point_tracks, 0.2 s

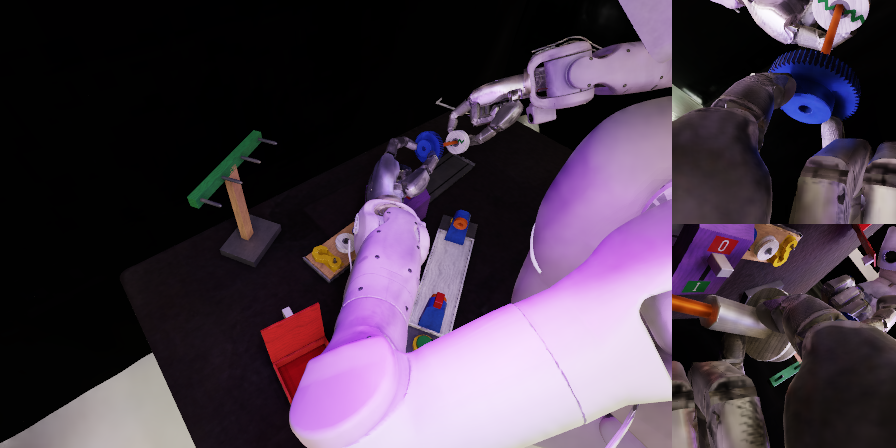R 266 -176 808, -42 83 37, 58 56 -60, 14, tips -53 -84 193, -47 -102 193, -28 -77 100, -9 -79 93, 10 -87 83. L 165 -136 732, 76 -45 46, -64 -44 63, 30, tips -50 77 197, -49 117 198, -23 75 103, -3 77 97, 16 85 87. Camera 703, -1 -66 -75
0: (495.4, 85.2, 0.764)
1: (456.5, 136.8, 0.818)
2: (469.2, 143.7, 0.797)
3: (-0.053, -0.084, 0.193)
4: (-0.047, -0.102, 0.193)
5: (-0.028, -0.077, 0.100)
6: (-0.009, -0.079, 0.093)
7: (0.010, -0.087, 0.083)
10: (377.8, 177.4, 0.676)
11: (412.5, 148.4, 0.747)
12: (433.3, 157.1, 0.716)
13: (-0.050, 0.077, 0.197)
14: (-0.049, 0.117, 0.198)
15: (-0.023, 0.075, 0.103)
16: (-0.003, 0.077, 0.097)
17: (0.016, 0.085, 0.087)

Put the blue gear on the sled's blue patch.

0: (495.3, 85.3, 0.764)
1: (459.1, 138.3, 0.814)
2: (466.5, 142.3, 0.802)
10: (374.0, 178.4, 0.670)
11: (415.5, 151.7, 0.732)
12: (423.8, 155.2, 0.719)
